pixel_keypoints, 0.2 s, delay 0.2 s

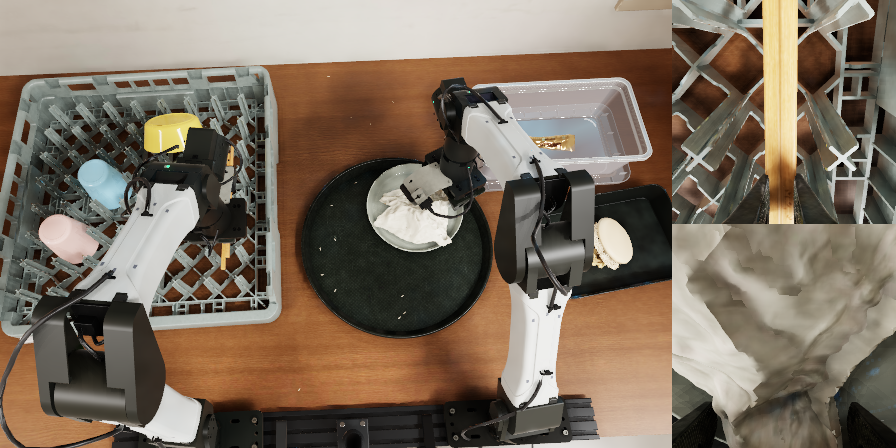R 217 -58 929, 7 46 88, -47 -76 44, 61. L -193 14 844, 0 26 97, 100 -5 1, 12. Camera 881, -1 -37 -93

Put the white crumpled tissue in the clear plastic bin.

R621401500622476503602435498 L376492521400523516385524516
